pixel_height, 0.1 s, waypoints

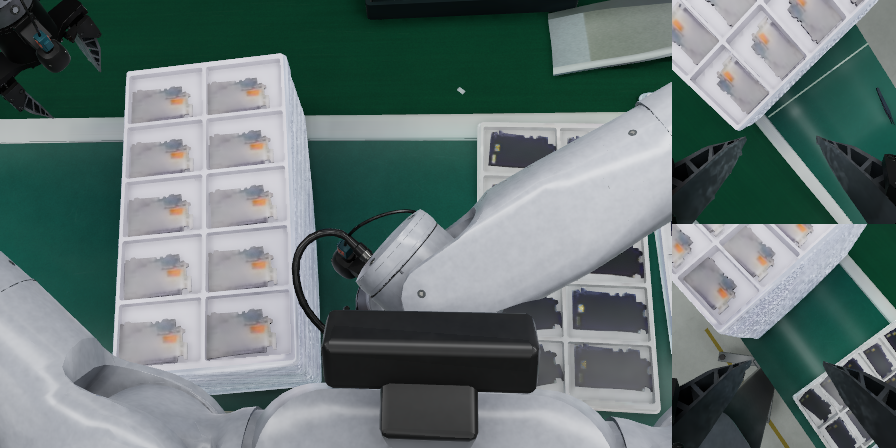R -47 797 208, -22 96 19, 66 0 75, 82. L -425 776 501, 7 100 -7, -65 0 -76, 82. Camera 1002, -11 93 36, 99 11 0

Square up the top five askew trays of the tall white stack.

R382308205501500501501 L065089227502500501501
